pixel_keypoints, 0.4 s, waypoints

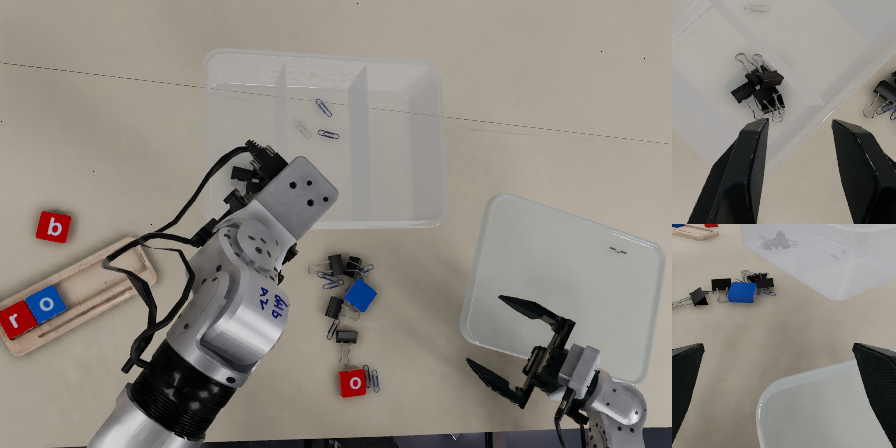R 185 129 703, -86 -51 4, 51 -83 22, 82. L -64 -7 587, 11 -29 95, 70 70 13, 35. Camera 700, 25 -11 -96

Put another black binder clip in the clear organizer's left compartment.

R742740500 L454572540481601533473522549
